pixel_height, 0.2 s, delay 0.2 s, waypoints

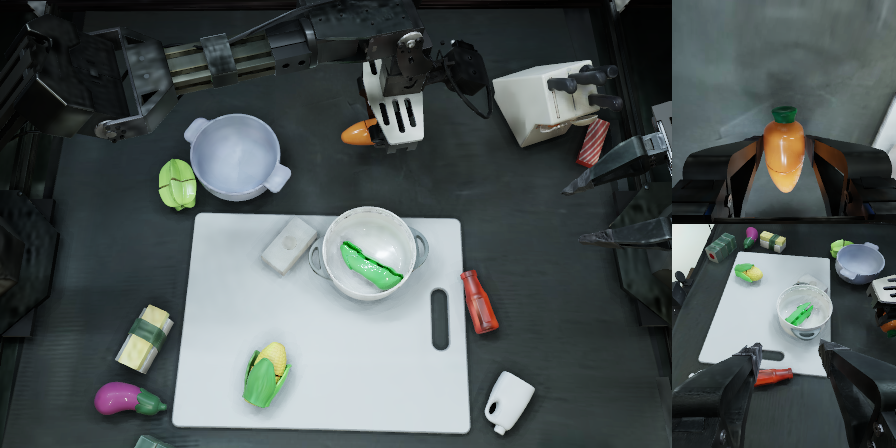R 241 524 206, -88 45 -10, -12 0 99, 42. L 66 709 400, 0 100 0, 19 0 -98, 33. Camera 761, 1 94 35, 100 -1 0

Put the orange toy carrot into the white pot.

R583214237500500500499 L385190121499564490467
